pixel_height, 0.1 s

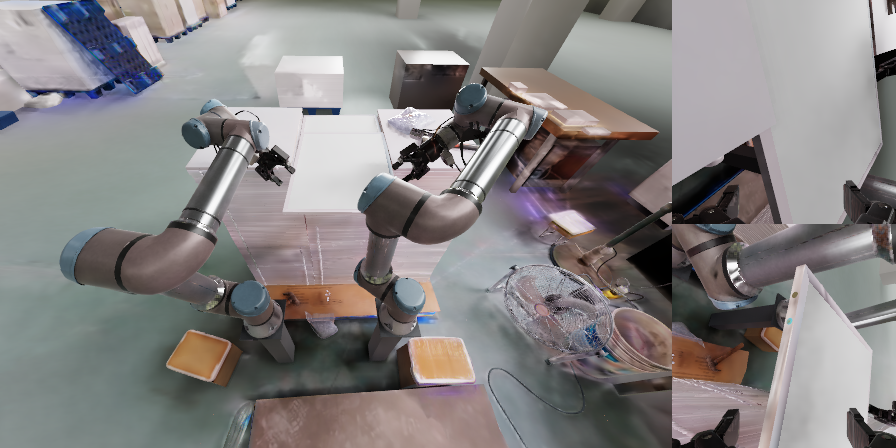R 228 515 683, -75 61 -24, -59 -79 -18, 88. L -167 522 667, 70 67 -24, 63 -74 -22, 88. Camera 567, 1 75 66, 100 -1 0

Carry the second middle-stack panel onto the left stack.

R394180033500500500500 L291183026500500500500
